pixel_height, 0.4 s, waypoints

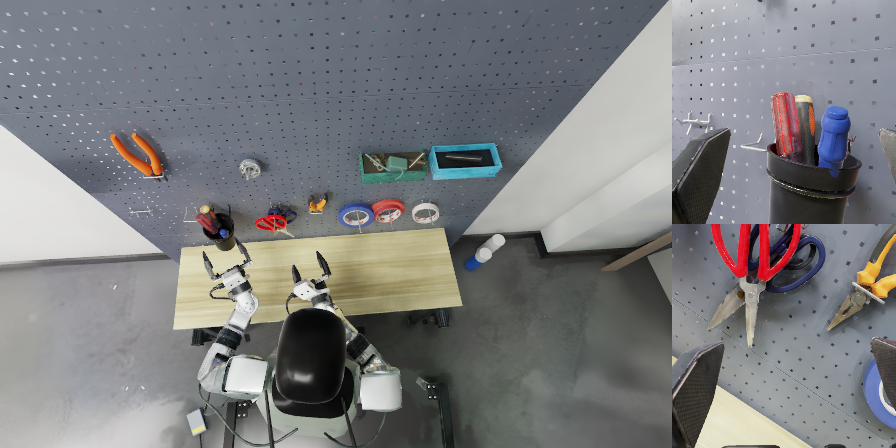R -70 968 295, -36 -3 93, 81 -51 29, 81. L -291 879 308, -44 -40 80, 88 -1 48, 81. Camera 1183, 1 92 39, 100 -2 0

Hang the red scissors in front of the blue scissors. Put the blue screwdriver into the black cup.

R307262217499500498501 L219248311498502498501
